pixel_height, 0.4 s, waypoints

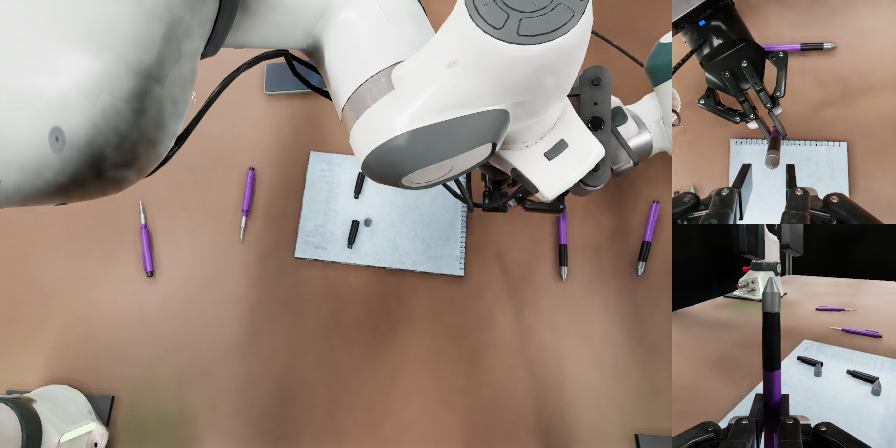R 259 642 269, -88 30 -35, -37 0 93, 14. L 215 524 252, 29 95 11, -11 15 -98, 28. Camera 748, 0 94 33, 100 0 0

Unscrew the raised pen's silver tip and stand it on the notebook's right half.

R495199107500500500486 L494184193500500500499
